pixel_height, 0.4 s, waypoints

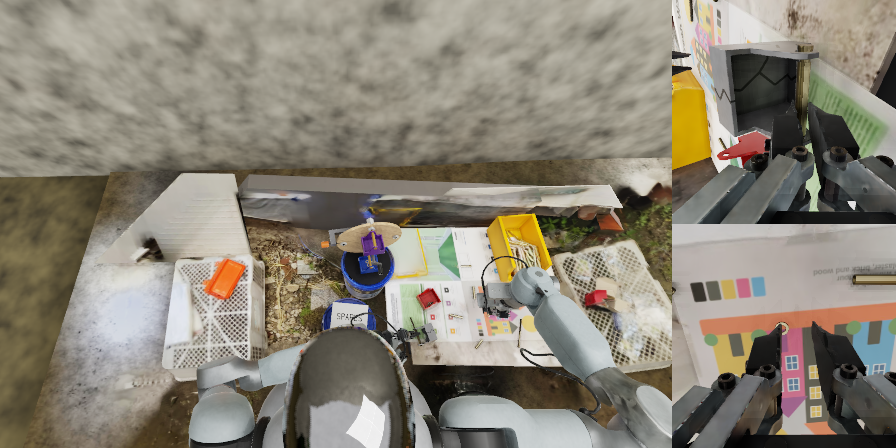R 490 1219 278, -2 100 2, 5 -2 100, 19. L 250 1239 203, 79 57 22, -55 82 -14, 8. Camera 1267, -1 90 44, 100 2 0

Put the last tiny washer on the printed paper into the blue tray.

R493313044497503498501 L417334028500500500492
